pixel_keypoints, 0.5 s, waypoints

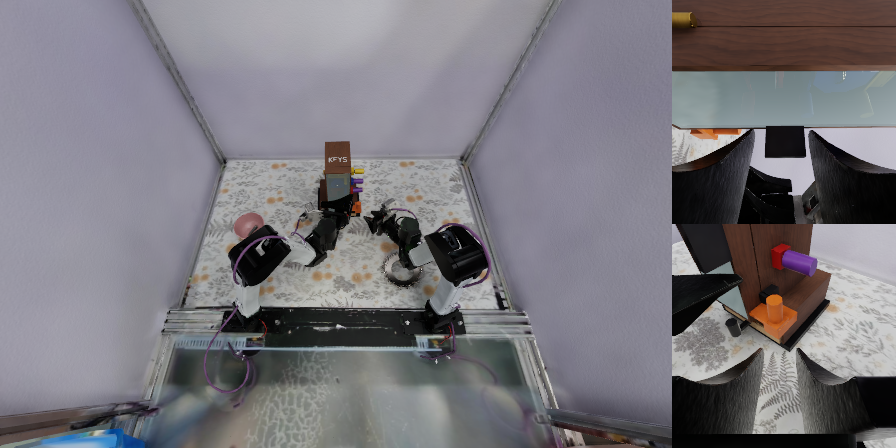R 129 -33 1013, -62 -64 46, 78 -54 31, 35. L 47 -83 961, 23 -85 48, -2 -50 -87, 55. Camera 957, -2 -51 -86

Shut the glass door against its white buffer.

R557516491527492485540478488 L505522480511468478511487488
